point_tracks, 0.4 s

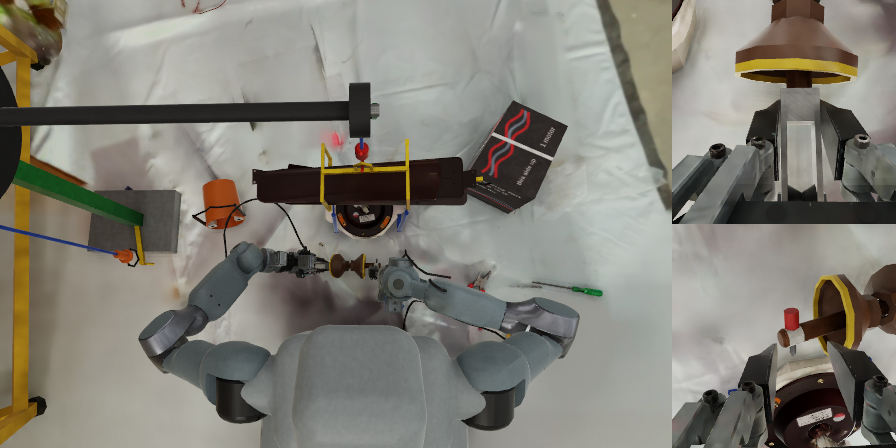R 131 140 1431, -11 -2 99, -99 -3 -11, 35. L -29 141 1532, 80 13 58, -2 98 -19, 23. Camera 1591, -6 -19 -98
0: (386.4, 274.0, 1.312)
1: (386.8, 269.2, 1.434)
2: (369.4, 268.7, 1.428)
10: (296.8, 263.4, 1.462)
11: (327.3, 272.6, 1.528)
12: (327.6, 259.8, 1.536)

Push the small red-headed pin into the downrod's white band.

0: (388.7, 277.2, 1.279)
1: (388.7, 272.6, 1.401)
2: (371.0, 272.2, 1.395)
10: (296.7, 263.4, 1.462)
11: (327.4, 269.1, 1.530)
12: (327.5, 263.1, 1.534)
